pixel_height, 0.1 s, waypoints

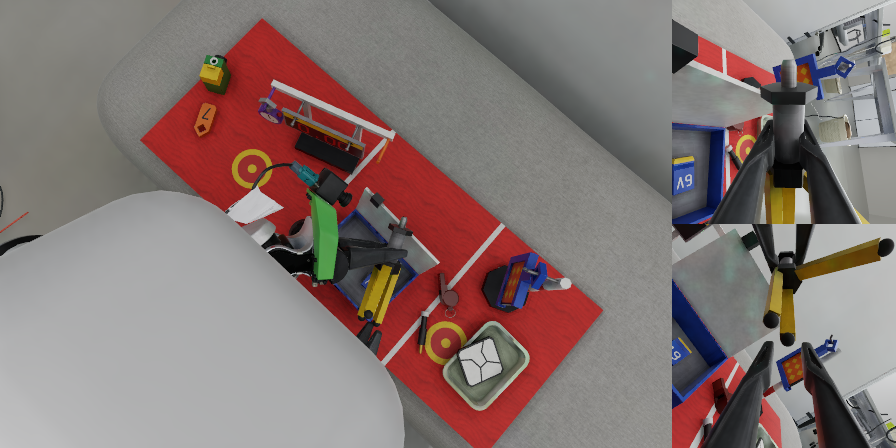R 38 643 -38, 43 -25 87, 33 -85 -41, 21. L 67 606 66, 95 29 7, 29 -87 -41, 17. Camera 795, 0 99 15, 100 0 0

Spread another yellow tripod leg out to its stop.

R375324152498502496501 L392247189500500500483
